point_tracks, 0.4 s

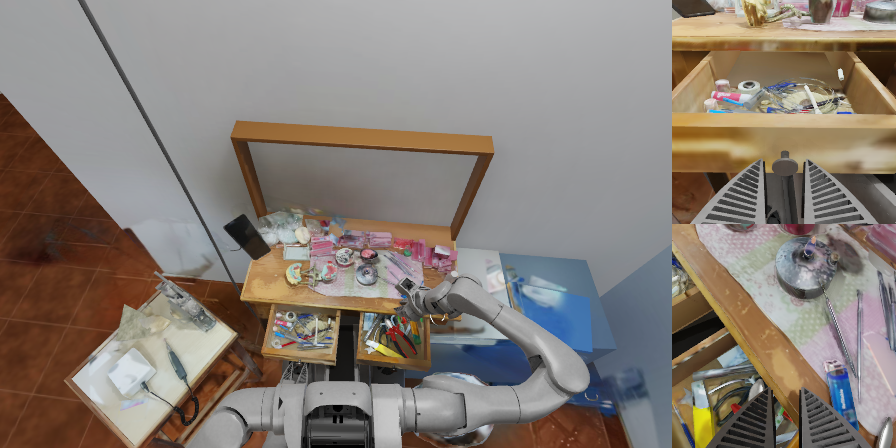R 224 290 1341, -23 27 94, 68 -64 35, 24. L -132 503 1349, 11 -40 91, 99 8 -8, 35. Camera 1334, -2 -56 -83
0: (414.3, 304.5, 1.228)
1: (396.1, 311.4, 1.333)
2: (403.8, 302.5, 1.348)
10: (291.0, 394.4, 1.240)
11: (306.0, 367.9, 1.347)
12: (290.7, 366.2, 1.351)

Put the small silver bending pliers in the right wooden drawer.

0: (442.9, 293.7, 1.227)
1: (425.4, 301.5, 1.335)
2: (436.4, 296.3, 1.345)
10: (291.1, 394.4, 1.240)
11: (306.2, 367.9, 1.347)
12: (290.5, 366.1, 1.351)
